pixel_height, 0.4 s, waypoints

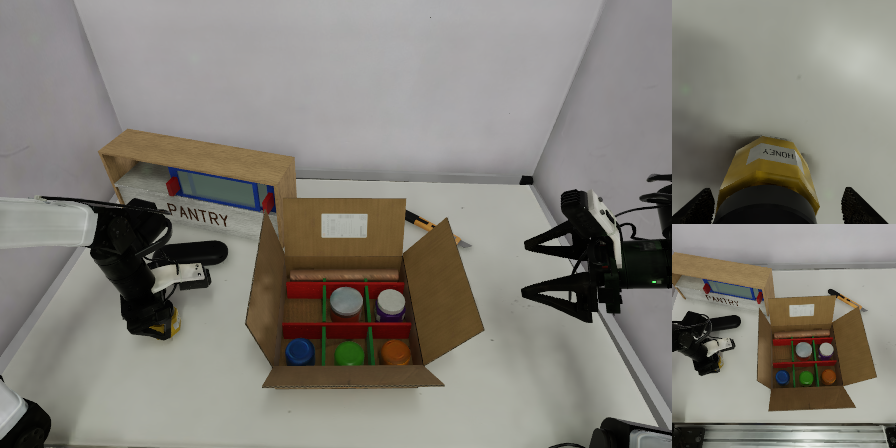R 269 404 367, -85 42 32, -36 0 -93, 85. L -305 638 445, 15 99 2, 41 -4 -91, 79. Camera 678, 1 67 74, 100 -2 0

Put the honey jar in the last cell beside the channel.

R534267275499500500501 L161312046498499517501
